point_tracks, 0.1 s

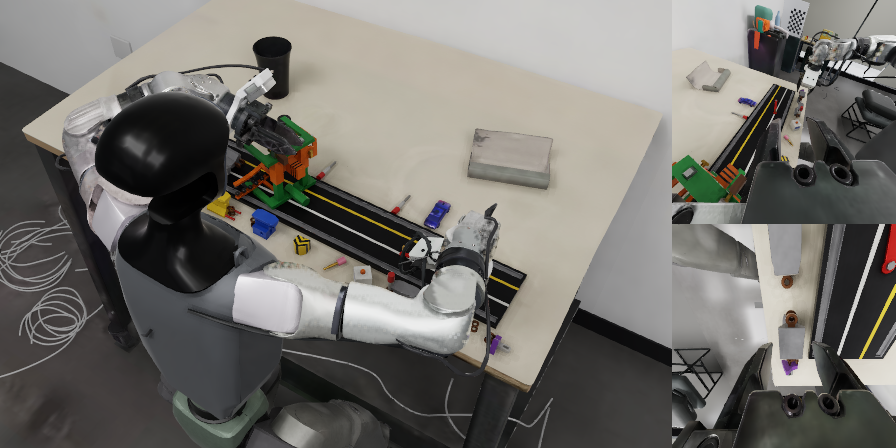R 195 131 1061, -1 68 73, 55 -61 57, 43. L -68 -126 1085, 87 50 1, -29 52 -81, 29. Camera 923, 0 -68 -73
0: (473.0, 258.6, 0.973)
1: (451.7, 322.0, 1.043)
2: (469.9, 294.5, 1.079)
10: (227.8, 107.8, 1.085)
11: (288.0, 151.9, 1.066)
12: (298.3, 138.9, 1.105)

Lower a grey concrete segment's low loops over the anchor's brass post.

0: (471.3, 264.0, 0.980)
1: (450.2, 326.6, 1.050)
2: (468.4, 298.9, 1.086)
10: (227.9, 107.8, 1.085)
11: (288.0, 151.9, 1.066)
12: (298.4, 138.9, 1.105)
